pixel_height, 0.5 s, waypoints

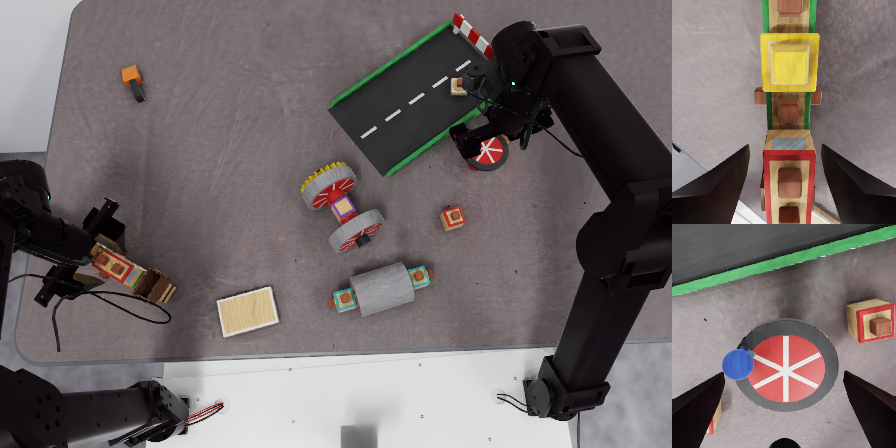R 271 687 359, 0 100 0, 92 0 38, 91. L -364 683 143, 11 99 -6, 47 0 88, 54. Camera 765, 0 95 30, 100 0 0

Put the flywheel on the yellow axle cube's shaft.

R486149060501500499501 L116266064501499501499
